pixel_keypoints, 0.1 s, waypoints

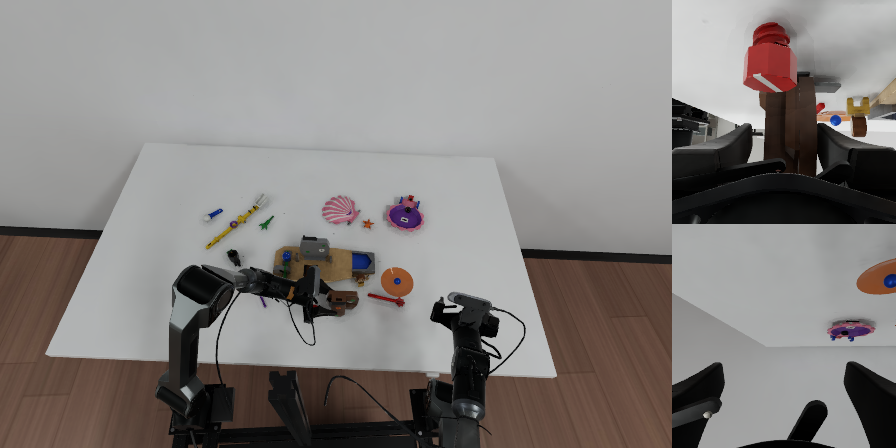R 318 210 932, 25 -30 92, -96 -23 18, 98. L -11 224 1054, 85 34 41, 3 -81 59, 52. Camera 1053, 3 -57 -82

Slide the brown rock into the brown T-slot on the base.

R628665501652635499601614502 L463602505500598508499639504
